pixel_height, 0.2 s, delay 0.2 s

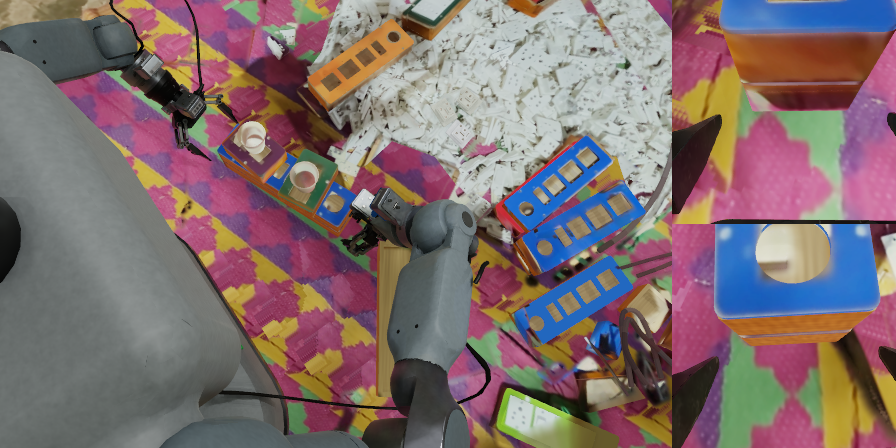R 39 1079 296, -44 85 28, 54 0 84, 101. L -244 1093 478, 64 64 -42, -54 0 -84, 101. Camera 1126, 0 97 26, 100 0 0

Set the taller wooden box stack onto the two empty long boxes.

R350221026500501500500 L233149020500500500500
